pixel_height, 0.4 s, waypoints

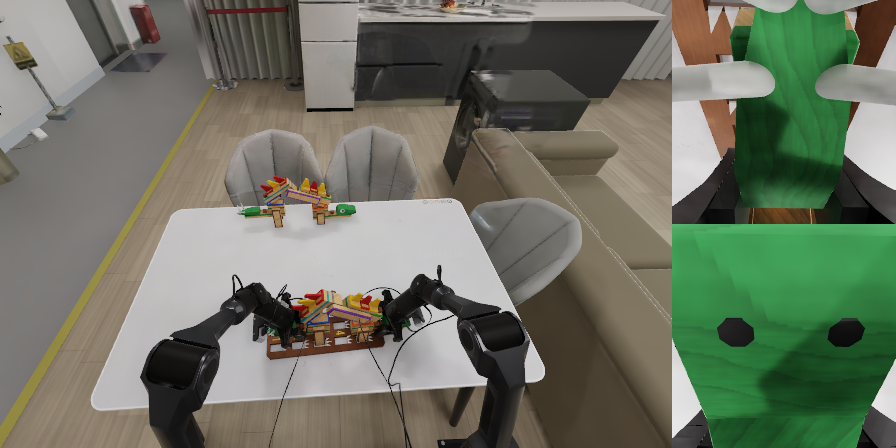R 126 876 410, -50 86 -5, 11 1 -99, 31. L -98 845 388, 48 87 6, -11 0 99, 31. Camera 907, 0 72 69, 100 0 0

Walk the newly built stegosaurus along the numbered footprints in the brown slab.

R377325033500500500534 L300328063500501501533
